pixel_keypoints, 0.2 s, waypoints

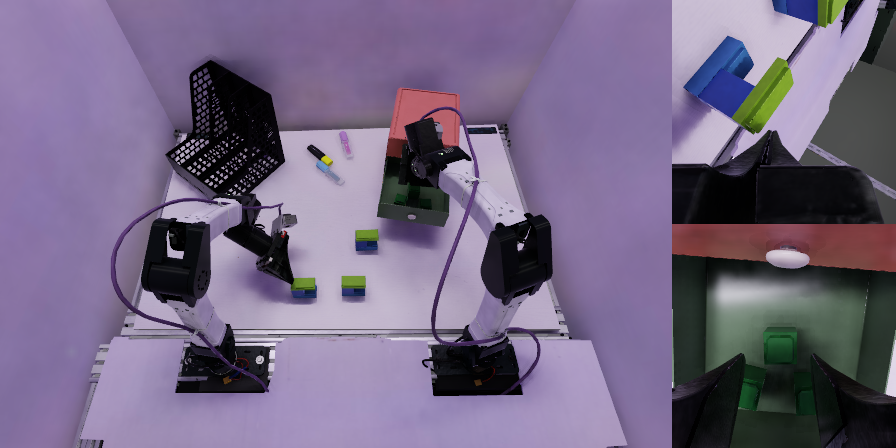R 215 -121 995, 9 -17 98, 99 10 -7, 52. L -114 134 932, 79 53 32, 52 -30 -80, 0. Camera 952, -2 -52 -86

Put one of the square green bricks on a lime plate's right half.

R585443521564439520594442518 L414543500457577502453578502
